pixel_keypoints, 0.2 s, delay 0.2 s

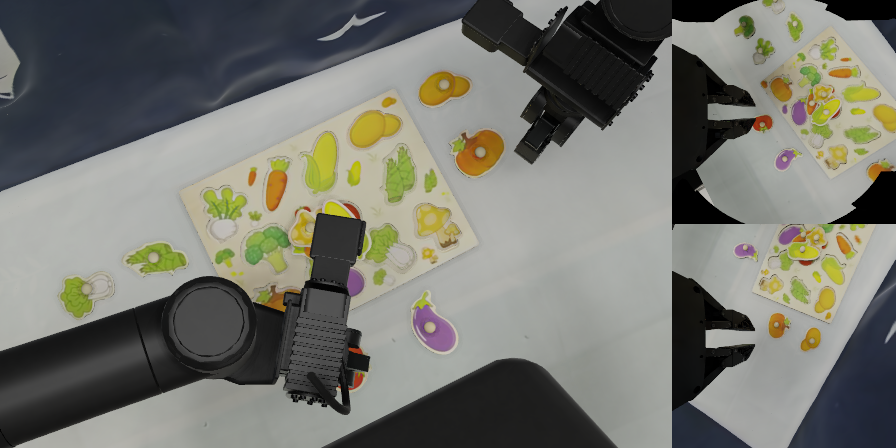R 235 -101 1062, 0 22 98, 63 -76 17, 27. L -16 152 1010, 0 22 97, 99 16 -4, 25. Camera 1088, 0 -22 -98

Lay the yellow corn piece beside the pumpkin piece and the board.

R648383491615453491637412492 L348698493388715494343705494
